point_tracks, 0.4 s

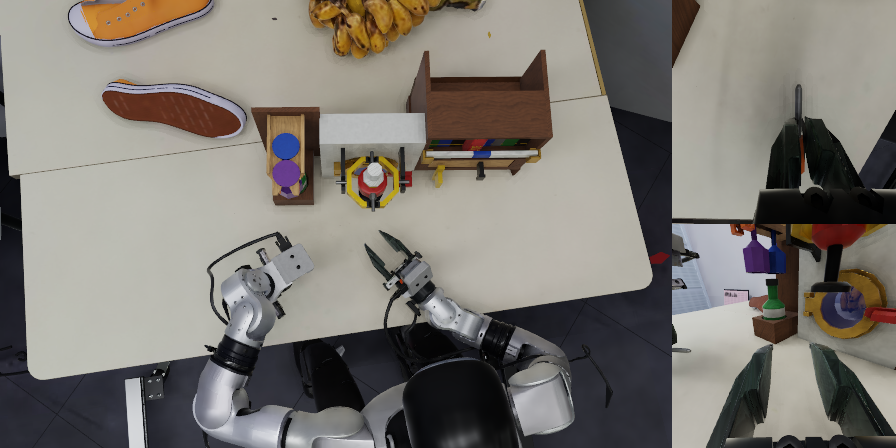R 72 33 1053, -68 -73 5, 73 -67 15, 32. L -90 101 1057, 32 0 95, 54 83 -18, 5. Camera 1106, 0 -20 -98
0: (421.8, 290.6, 1.048)
1: (365.7, 251.7, 1.049)
2: (386.3, 232.3, 1.057)
10: (256.9, 286.8, 0.943)
11: (290.3, 285.6, 1.054)
12: (283.1, 273.9, 1.059)

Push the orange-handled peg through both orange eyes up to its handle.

0: (421.9, 290.5, 1.048)
1: (366.0, 251.5, 1.051)
2: (386.3, 232.3, 1.058)
10: (250.1, 284.7, 0.948)
11: (299.1, 272.0, 1.043)
12: (292.7, 263.3, 1.048)
